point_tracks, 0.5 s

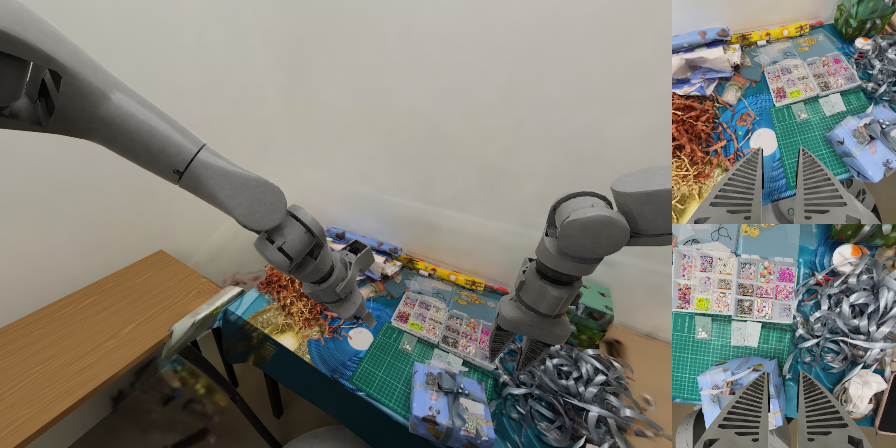R 348 277 554, 2 84 54, 91 21 -37, 38. L 61 214 625, 37 58 73, 67 38 -64, 45. Base. Camera 675, 0 -86 -51
0: (527.6, 321.6, 0.489)
1: (490.4, 353.9, 0.565)
2: (522.8, 365.2, 0.543)
10: (344.6, 296.7, 0.538)
11: (373.3, 325.6, 0.604)
12: (352.6, 308.6, 0.646)
base: (0.000, 0.000, 0.000)

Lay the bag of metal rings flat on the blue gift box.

done
